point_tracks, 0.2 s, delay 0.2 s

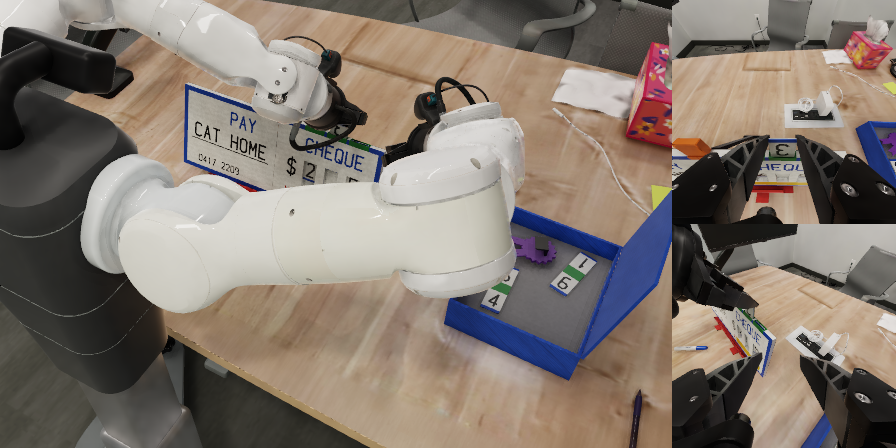R 120 -112 1109, -25 -7 96, 94 -25 23, 47. L 6 -183 1188, 32 5 95, 89 34 -32, 33. Camera 1009, 0 -67 -74
0: (439.4, 152.8, 0.993)
1: (390.6, 159.6, 1.101)
2: (428.7, 150.1, 1.117)
10: (315.7, 103.8, 1.074)
11: (353.3, 123.1, 1.180)
12: (326.2, 114.1, 1.196)

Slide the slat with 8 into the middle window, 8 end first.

0: (439.3, 152.6, 0.993)
1: (390.5, 159.6, 1.101)
2: (428.7, 150.0, 1.117)
10: (314.0, 117.8, 1.087)
11: (342.9, 133.2, 1.197)
12: (332.9, 129.8, 1.203)
